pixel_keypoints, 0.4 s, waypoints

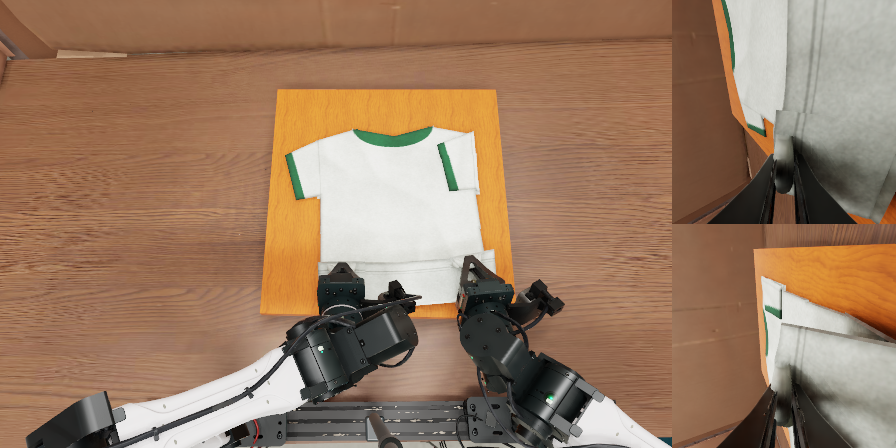R 210 64 755, -8 -74 67, 6 67 74, 11. L 9 75 758, 1 -55 83, 2 83 55, 11. Camera 888, -4 -33 -94

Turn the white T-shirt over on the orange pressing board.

R654662497634554501632565490 L504651501503574495502560503
